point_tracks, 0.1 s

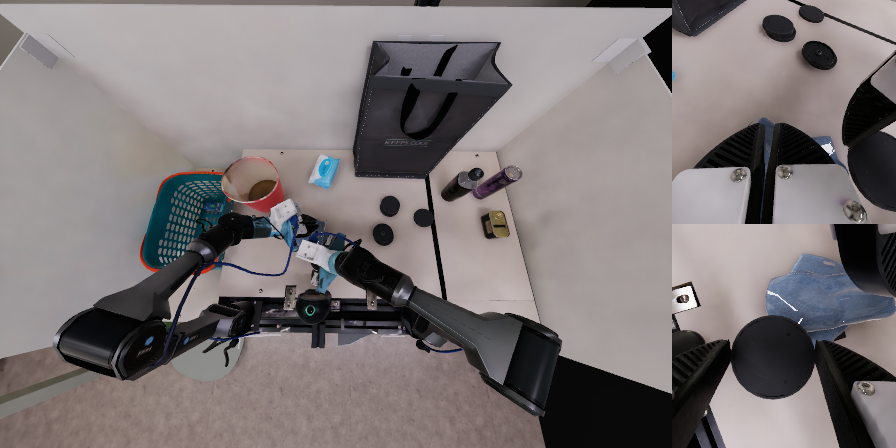R -46 112 593, -37 13 92, 35 -90 26, 73. L -75 3 619, 76 -3 65, 38 83 -41, 6. Camera 690, 0 -28 -96
0: (335.2, 261.6, 0.483)
1: (315.7, 273.7, 0.581)
2: (326.7, 245.6, 0.606)
10: (278.3, 226.2, 0.541)
11: (314.6, 228.1, 0.613)
12: (312.0, 221.6, 0.624)

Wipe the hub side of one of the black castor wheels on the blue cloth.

0: (335.3, 261.5, 0.483)
1: (316.8, 270.8, 0.584)
2: (325.6, 248.3, 0.603)
10: (278.1, 226.2, 0.543)
11: (314.3, 228.2, 0.615)
12: (311.8, 221.8, 0.626)
